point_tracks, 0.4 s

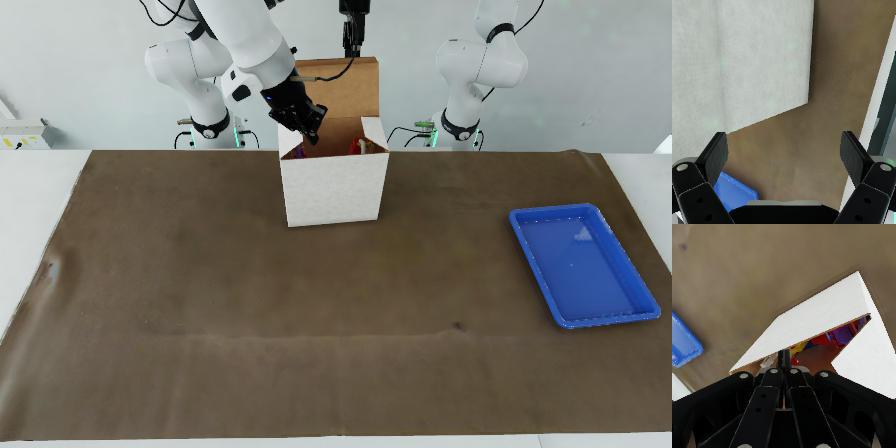R -46 -173 799, 36 49 79, -84 -20 51, 0. L 39 -396 986, -4 95 32, -14 -32 94, 87. Camera 876, 2 -58 -82
0: (285.7, 93.1, 0.704)
1: (317.4, 138.4, 0.794)
2: (309.2, 137.6, 0.804)
10: (354.3, 10.7, 0.947)
11: (348.3, 65.8, 1.036)
12: (355.8, 63.5, 0.936)

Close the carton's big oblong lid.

0: (296.2, 103.5, 0.702)
1: (329.4, 146.4, 0.790)
2: (320.6, 147.5, 0.799)
10: (328.1, 19.5, 0.939)
11: (329.0, 76.6, 1.016)
12: (333.3, 68.9, 0.911)
